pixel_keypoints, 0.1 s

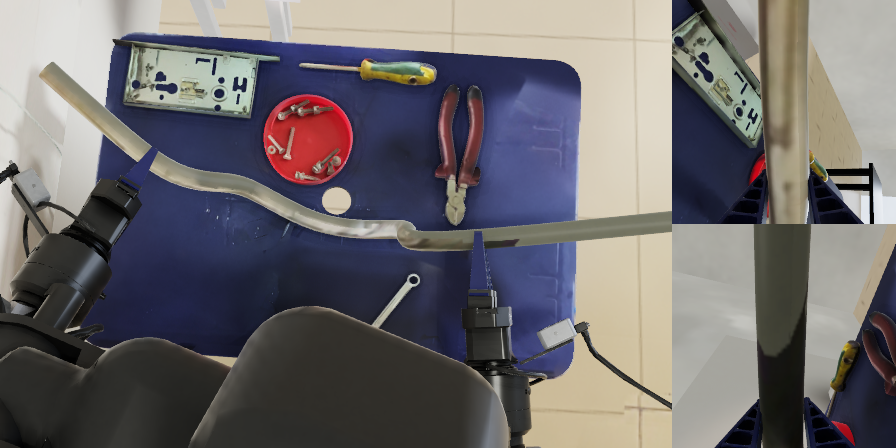R 180 20 1017, 2 -100 10, 25 10 96, 27. L -234 -82 1018, 33 -78 52, 45 -35 -82, 26. Camera 1147, 0 -16 -99

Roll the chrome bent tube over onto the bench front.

R643669504642524517643526491 L267516504316398515311408494
